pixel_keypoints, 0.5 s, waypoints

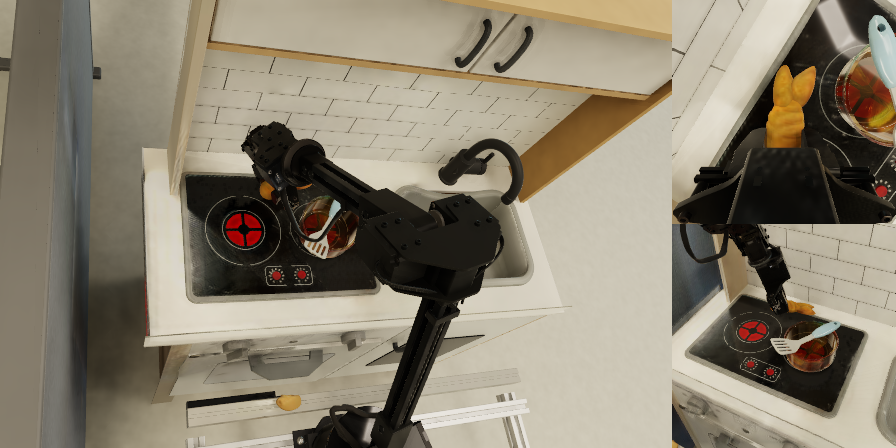R -88 -53 763, -10 25 96, 63 76 -13, 29. Camera 765, 34 -43 -84

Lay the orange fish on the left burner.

R392454454398482460407499465
